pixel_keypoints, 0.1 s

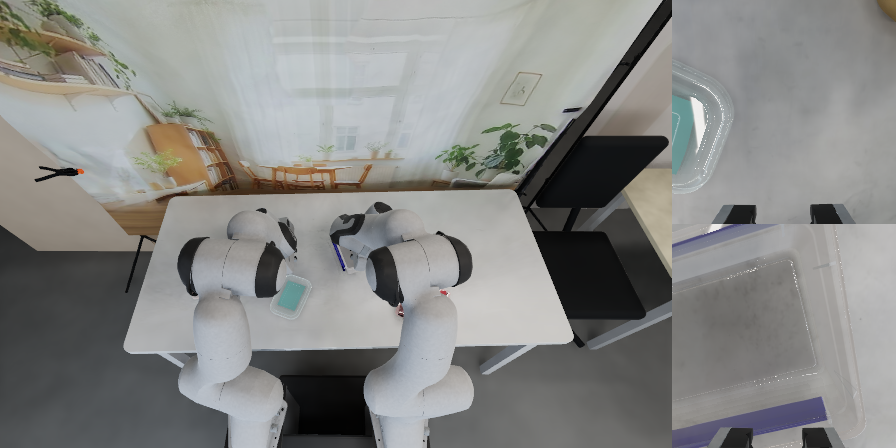R 63 107 1325, -31 55 77, 5 82 -56, 23. L -159 116 1333, 32 50 80, -6 -84 55, 25. Camera 1255, -1 -57 -82

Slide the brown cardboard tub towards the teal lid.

R519507514508524514509542510 L436518500451535497451546501
